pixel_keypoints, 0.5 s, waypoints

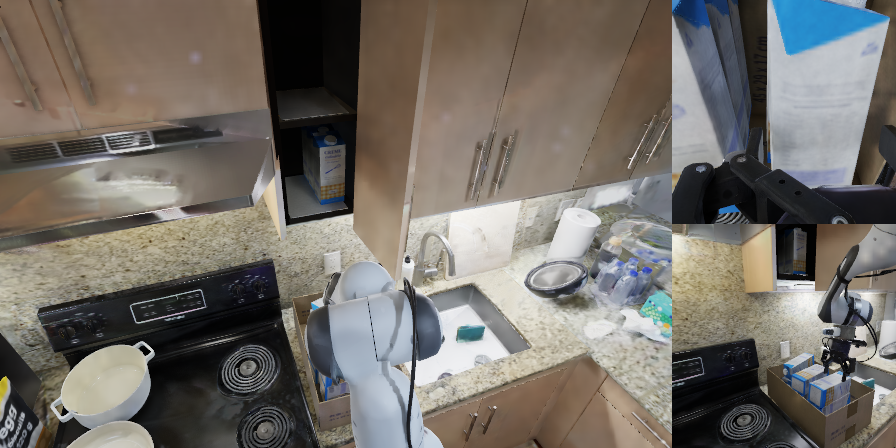R 62 413 1195, -21 84 50, 36 54 -76, 86. Camera 1198, -1 -82 -57

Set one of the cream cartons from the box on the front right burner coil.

R528668523510685519522726522
